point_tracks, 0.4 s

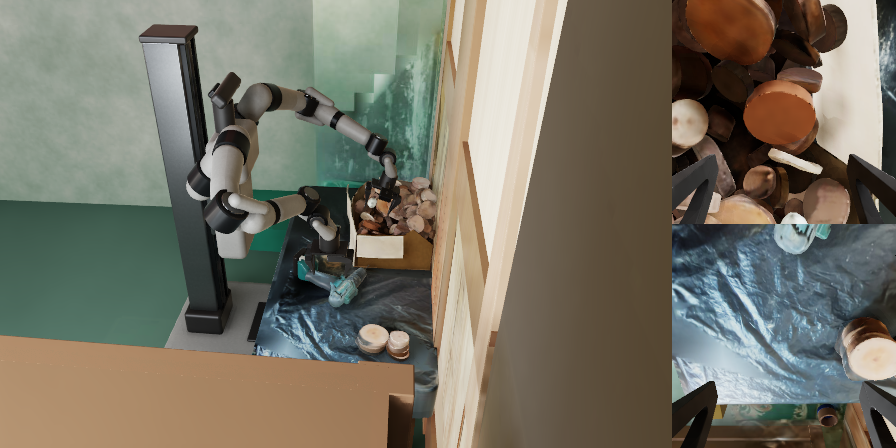R -18 138 1745, 1 83 56, 99 5 -9, 89. L 145 -56 2112, -31 86 41, -95 -31 -6, 82. Camera 1311, 0 -83 -56
0: (329.3, 238.0, 1.677)
1: (311.2, 270.4, 1.750)
2: (348.6, 272.7, 1.740)
10: (389.1, 177.9, 2.062)
11: (363.6, 203.6, 2.109)
12: (391.0, 212.7, 2.115)

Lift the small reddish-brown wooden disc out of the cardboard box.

0: (329.6, 238.7, 1.675)
1: (311.4, 271.1, 1.747)
2: (348.8, 273.4, 1.737)
10: (388.4, 180.6, 2.066)
11: (363.1, 206.2, 2.113)
12: (390.2, 215.4, 2.118)
